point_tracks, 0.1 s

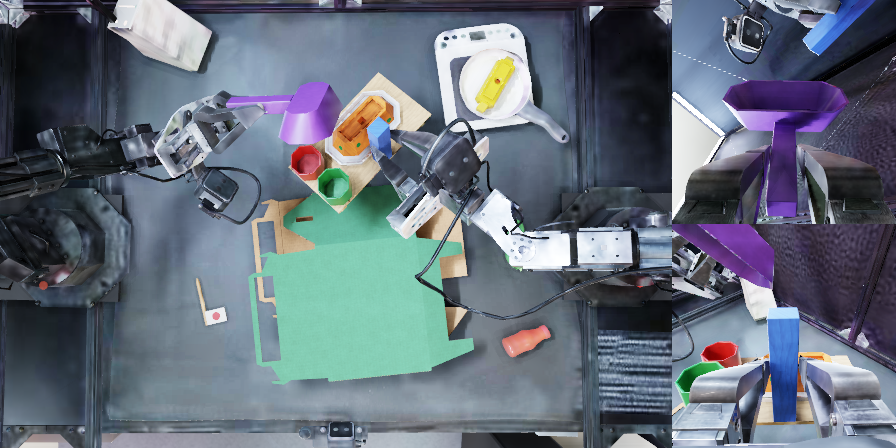R 64 -103 624, -67 -62 42, 70 -72 5, 22. L -89 -137 568, 91 -16 -38, 21 -61 77, 17. Camera 852, -1 -4 -100
0: (456.8, 199.5, 0.574)
1: (374.2, 155.4, 0.623)
2: (396.5, 132.6, 0.625)
10: (179.9, 132.2, 0.614)
11: (265.2, 101.5, 0.583)
12: (254.7, 115.0, 0.554)

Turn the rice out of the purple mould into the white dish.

0: (432.1, 209.7, 0.589)
1: (370.0, 147.7, 0.637)
2: (382.4, 139.2, 0.638)
10: (170.0, 140.8, 0.623)
11: (251.6, 110.2, 0.590)
12: (245.2, 113.9, 0.573)
